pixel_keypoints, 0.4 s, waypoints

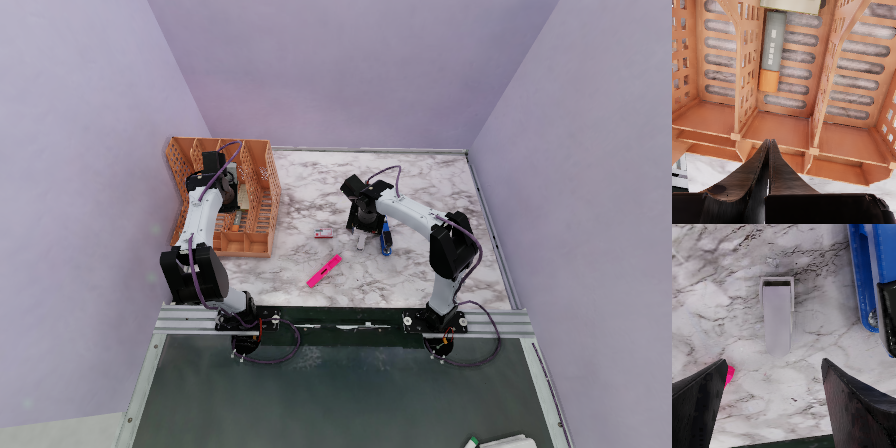R 95 29 968, 4 27 96, 97 23 -11, 66. L -354 -48 924, -19 5 98, 98 -2 19, 0. Camera 939, 2 -50 -86

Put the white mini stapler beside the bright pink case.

R530499501517509501538517502 L393480604400492588394491587
